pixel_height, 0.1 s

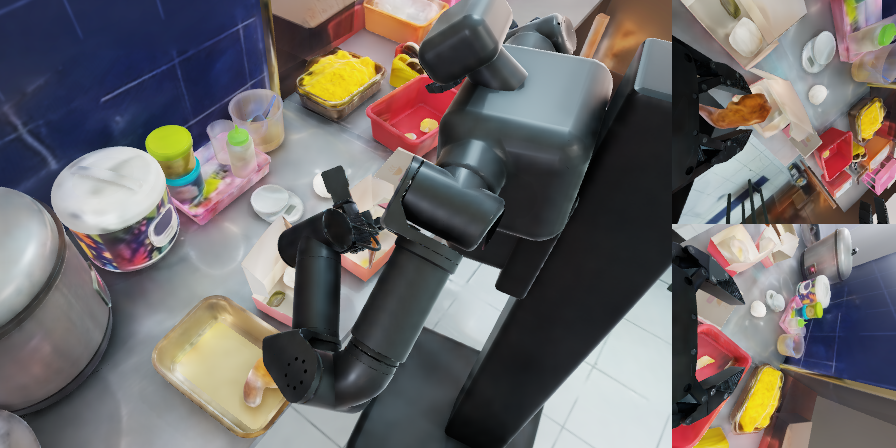R 233 830 1177, -83 56 8, 9 -2 100, 103. L 65 941 735, 16 81 57, 93 -32 20, 63. Camera 1132, 0 78 63, 100 0 0

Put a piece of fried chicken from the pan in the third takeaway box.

L383220203501507497495
